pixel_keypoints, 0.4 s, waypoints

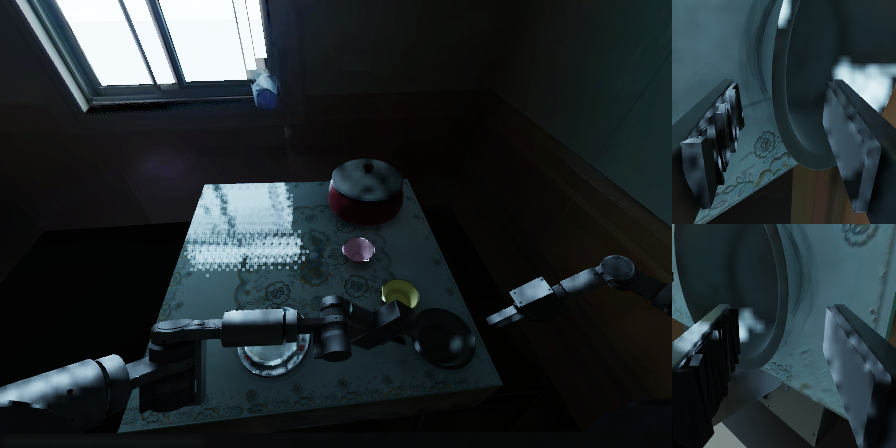R 441 270 803, -69 57 45, 71 44 55, 34. L 199 314 802, 69 46 56, 72 -55 -43, 34. Base. Camera 864, 0 -71 -70

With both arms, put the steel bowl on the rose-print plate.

R673638545627660540637667544 L554658529585669530572678525 B500500500
